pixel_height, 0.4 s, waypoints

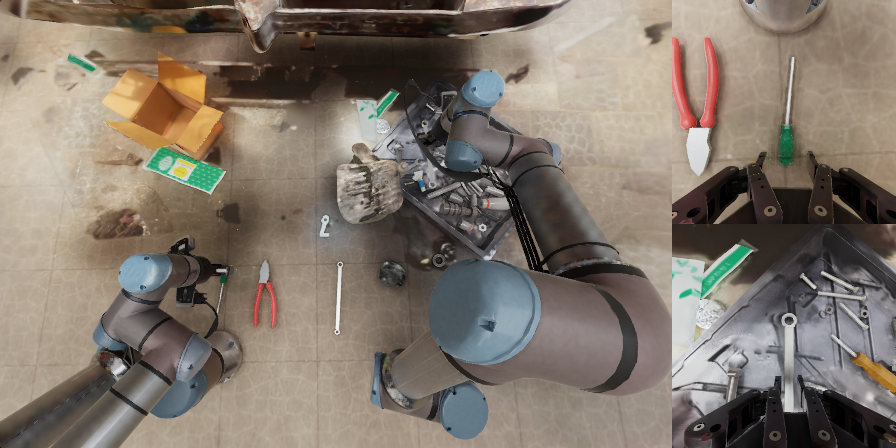R 298 762 382, -1 100 8, 100 0 5, 23. L -385 775 -19, 0 100 0, -100 0 4, 56. Camera 814, -2 99 16, 100 2 0

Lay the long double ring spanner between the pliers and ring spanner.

R437164123500500500477 L208270109500500500531
